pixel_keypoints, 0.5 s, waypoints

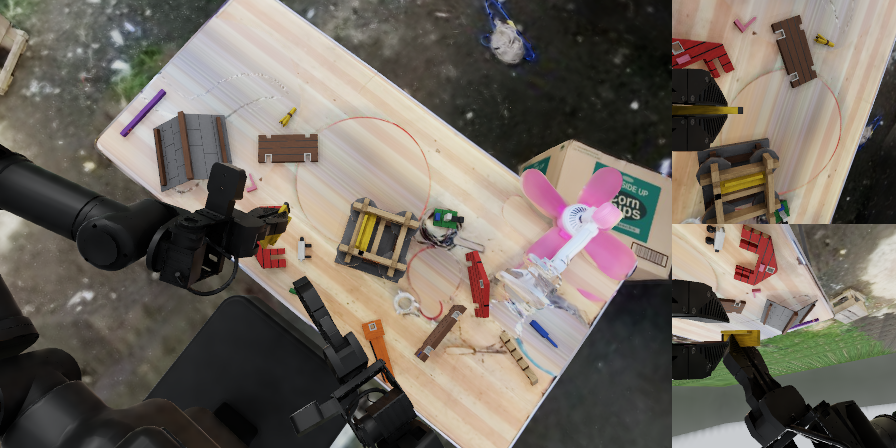R -60 115 729, -52 -72 46, -2 -52 -85, 20. L -113 -13 786, 34 -18 92, 89 38 -26, 8. Camera 985, 0 -18 -98

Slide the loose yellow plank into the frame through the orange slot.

R494662514462586509460574516 L413516485452501488443495486
